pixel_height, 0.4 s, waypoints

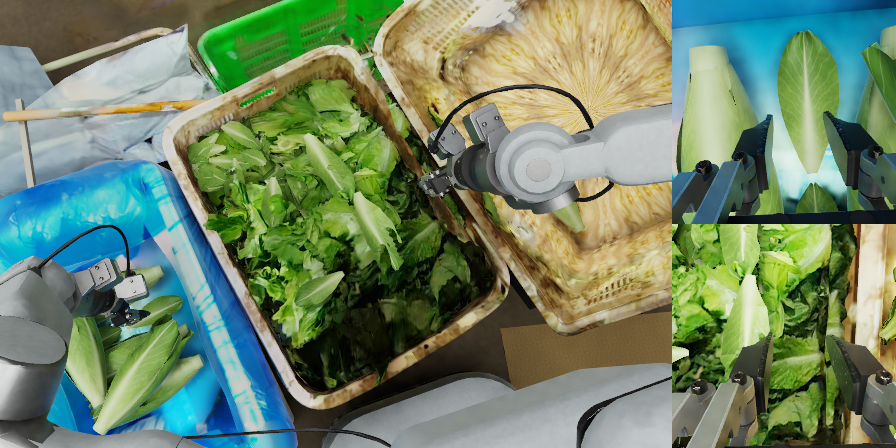R 164 843 352, -22 93 30, 84 3 53, 39. L -391 1056 161, 15 99 7, 44 0 -90, 34. Camera 1378, 0 95 30, 100 0 0

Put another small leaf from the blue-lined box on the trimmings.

R430178535500500500501 L153305290500499499499
